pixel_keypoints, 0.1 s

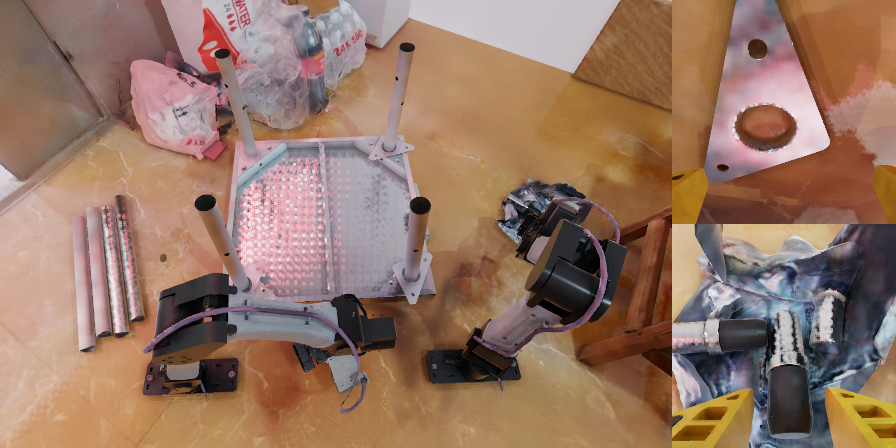R 538 10 974, 50 -22 84, 77 55 -32, 41. L -18 269 833, -14 38 92, -88 38 -29, 93. Camera 900, 0 -51 -86

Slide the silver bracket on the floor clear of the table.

R701510472686480478711502481 L498674497469689510521669490
